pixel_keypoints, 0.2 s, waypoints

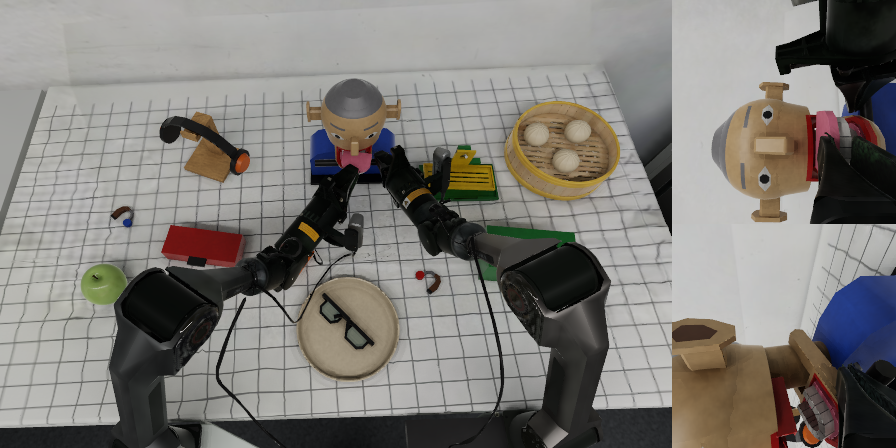R 92 -133 885, -40 -66 63, 14 64 76, 0. L 29 -89 821, 56 -75 35, 3 44 90, 16. Camera 857, -3 -44 -90

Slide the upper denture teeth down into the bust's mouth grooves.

R576456500545395500546406500 L478500498515431490515423506
